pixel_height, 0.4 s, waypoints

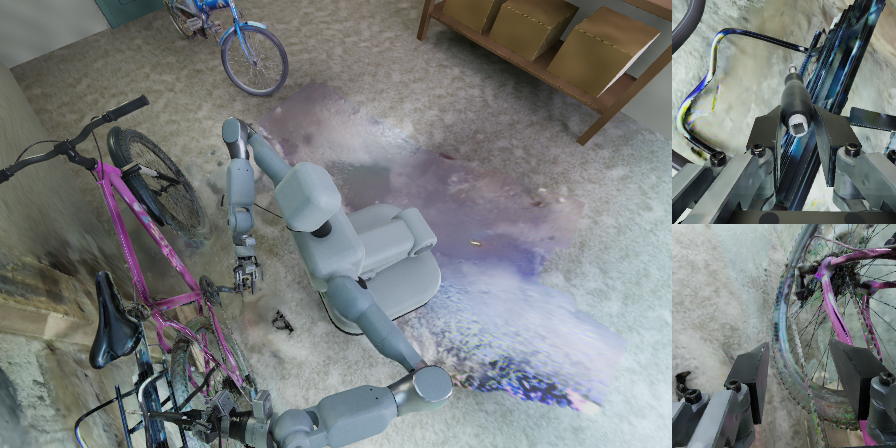R -360 1249 331, 6 55 -83, -82 -45 -36, 41. L -385 896 -72, -98 16 8, 18 78 61, 20. Camera 1700, 0 89 46, 100 0 0

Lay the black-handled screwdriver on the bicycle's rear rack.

R248294452500500500501 L176418802500500500480
